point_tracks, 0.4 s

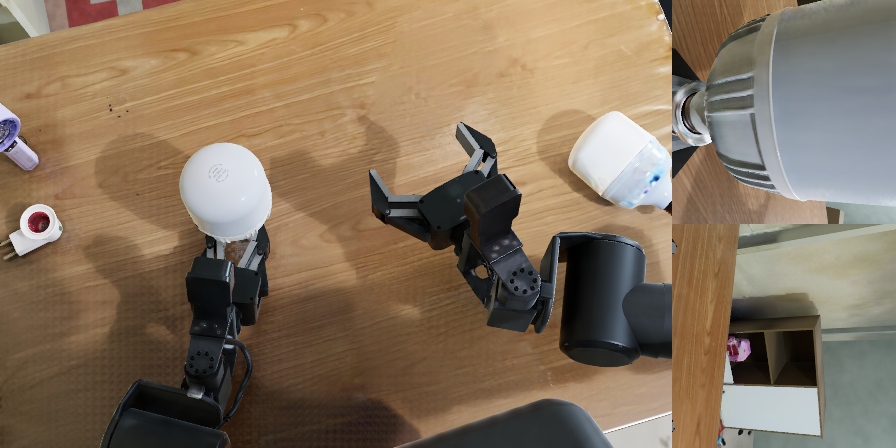R 82 -91 936, -49 -79 38, 87 -46 16, 106. L -118 6 1039, 12 -79 60, 99 13 -3, 33. Camera 1044, 0 -24 -97
0: (467.5, 227.1, 0.890)
1: (360.0, 168.3, 0.926)
2: (456.9, 117.8, 0.946)
10: (222.0, 311.4, 0.967)
11: (262.7, 231.3, 1.038)
12: (220.2, 225.9, 1.040)

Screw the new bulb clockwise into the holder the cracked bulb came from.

0: (467.8, 228.6, 0.889)
1: (359.7, 170.3, 0.925)
2: (456.5, 119.4, 0.946)
10: (217.7, 326.7, 0.963)
11: (234.1, 241.8, 1.035)
12: (217.9, 241.8, 1.035)
